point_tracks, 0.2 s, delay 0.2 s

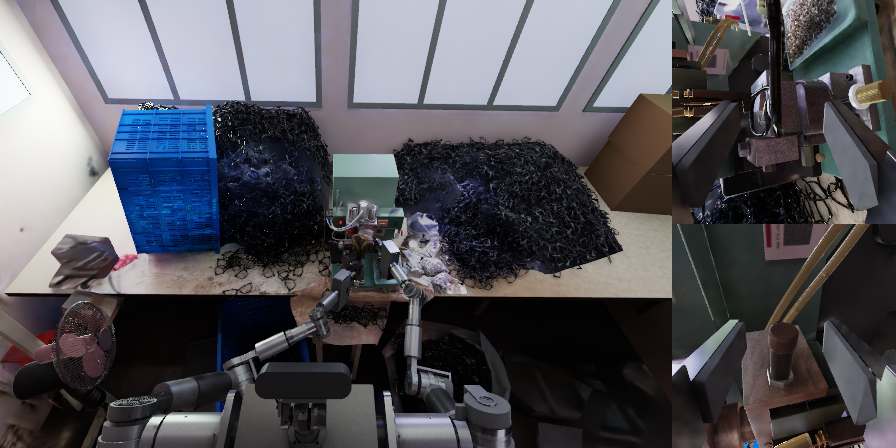R 193 95 1418, -30 -53 79, -2 84 55, 38. L 74 241 1368, 49 -27 83, -11 92 37, 40. Camera 1362, 2 -69 -72
0: (389.5, 261.0, 1.323)
1: (378.6, 239.6, 1.402)
2: (377.4, 249.7, 1.434)
10: (339.8, 290.8, 1.268)
11: (351.9, 284.4, 1.379)
12: (353.6, 272.6, 1.357)

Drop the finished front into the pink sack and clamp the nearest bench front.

0: (389.5, 260.9, 1.323)
1: (378.6, 239.7, 1.403)
2: (377.4, 249.5, 1.434)
10: (340.2, 290.7, 1.267)
11: (352.2, 283.6, 1.377)
12: (353.7, 273.1, 1.357)
